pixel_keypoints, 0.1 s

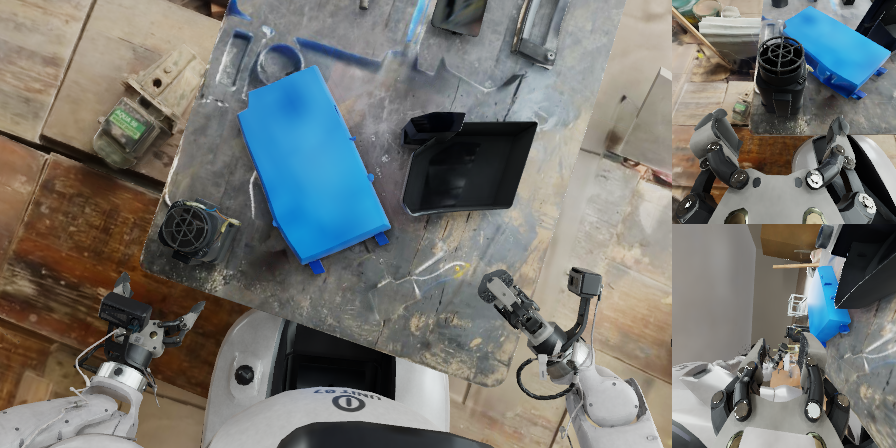R 242 89 982, -68 -73 2, 10 -6 99, 45. L -281 105 1043, 28 -82 50, 95 32 -1, 120. Camera 1195, 1 -5 -100

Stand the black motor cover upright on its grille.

R707669500657590503651580498 L295675513371606509293554510
